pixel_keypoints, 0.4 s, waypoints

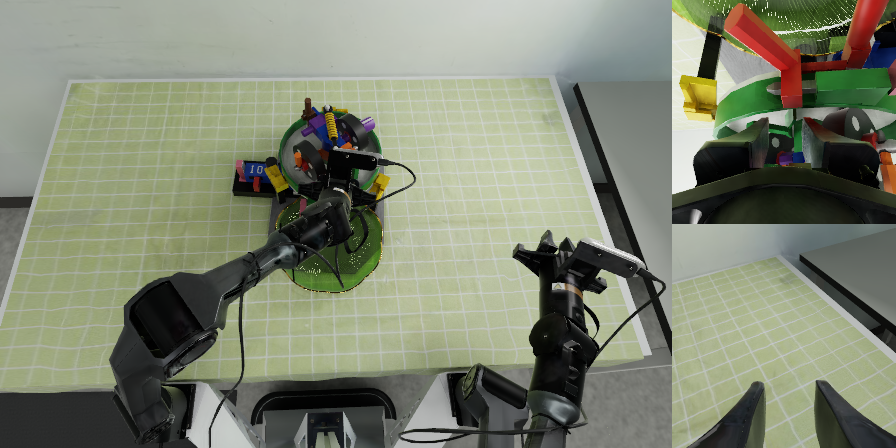R 386 30 698, 35 -57 74, 91 40 -13, 26. L 7 -83 811, 8 -35 93, -99 -15 3, 26. Camera 868, 3 -41 -91

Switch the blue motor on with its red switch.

R722597500705517501733535500 L494472422489447436510450436
